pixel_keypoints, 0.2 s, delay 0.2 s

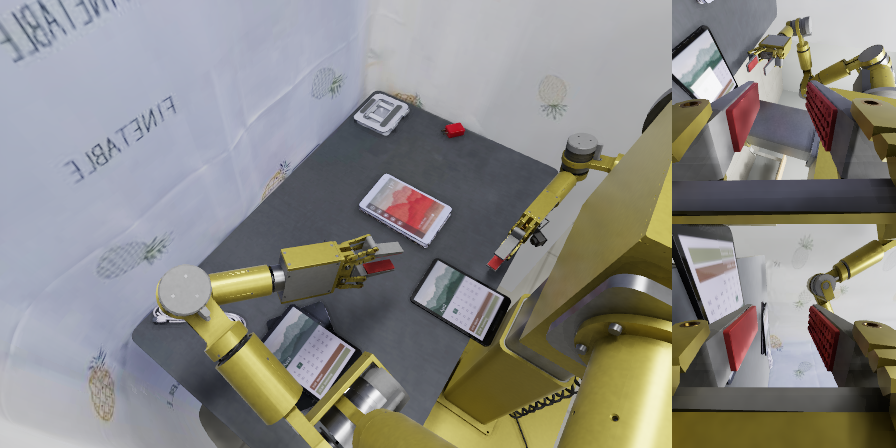R 352 75 896, -70 60 -39, 0 -54 -84, 43. L 94 60 731, 91 -12 40, 21 -70 -68, 38. Camera 876, 0 -54 -84

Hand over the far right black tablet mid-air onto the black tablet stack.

R699511498666571498676551498 L491567500558533498548567503
